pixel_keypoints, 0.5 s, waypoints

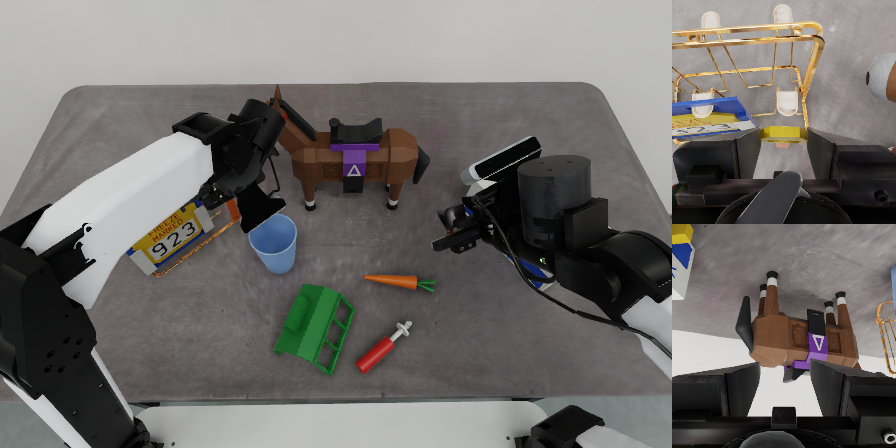R 170 -23 558, -33 -27 90, -91 35 -23, 42. L -194 -70 679, -36 4 93, 78 -54 32, 40. Camera 695, 0 -52 -85

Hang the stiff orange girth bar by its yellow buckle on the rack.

R681512500637464501599488499 L390409525388423511379431530
